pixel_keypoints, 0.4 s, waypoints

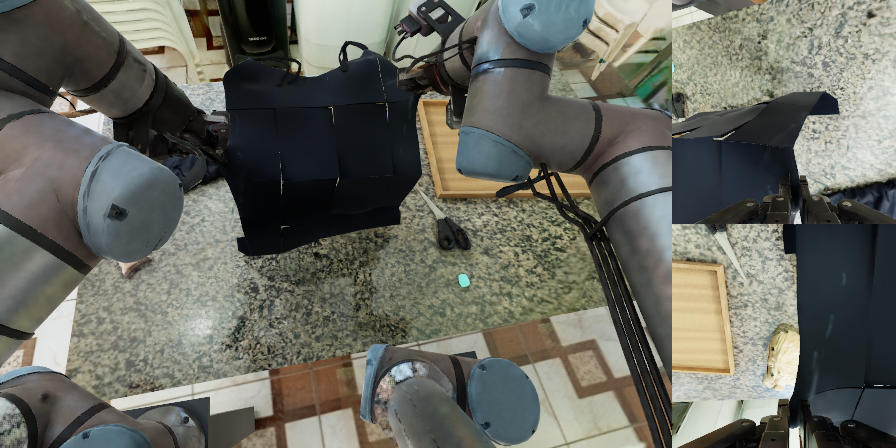R 148 -243 601, -14 -16 98, -99 9 -13, 11. L -186 -109 527, 23 22 95, -97 16 20, 9. Camera 777, 7 -45 -89

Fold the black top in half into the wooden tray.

R633244493604273492593274494 L342308506392372503403368504
